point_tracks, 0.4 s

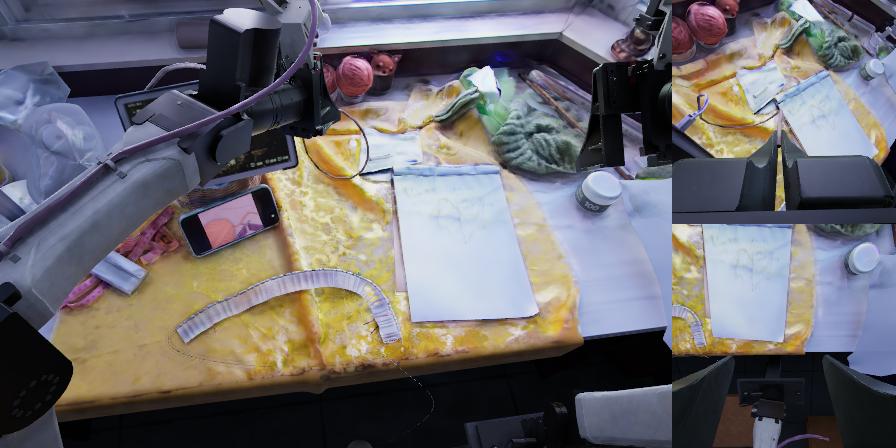R 326 -77 511, -9 -1 100, 99 -8 9, 87. L -5 -158 628, 58 -39 72, 82 25 -52, 3. Camera 711, 2 -49 -87
0: (718.6, 137.3, 0.392)
1: (575.7, 160.0, 0.507)
2: (662.7, 153.7, 0.516)
10: (275.5, 132.1, 0.542)
11: (339.4, 112.8, 0.622)
12: (326.3, 110.9, 0.634)

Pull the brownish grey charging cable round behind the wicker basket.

0: (718.6, 137.2, 0.392)
1: (575.7, 159.9, 0.507)
2: (662.7, 153.6, 0.516)
10: (277.9, 111.2, 0.540)
11: (339.1, 89.7, 0.620)
12: (327.4, 89.7, 0.631)
